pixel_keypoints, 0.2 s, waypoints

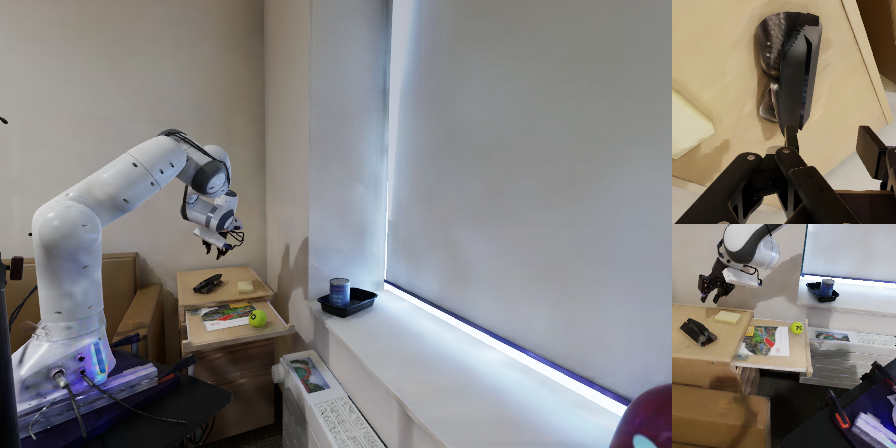R -553 139 1510, -37 77 52, -88 -47 7, 49. Camera 524, 2 -99 -13

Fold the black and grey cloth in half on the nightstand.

done
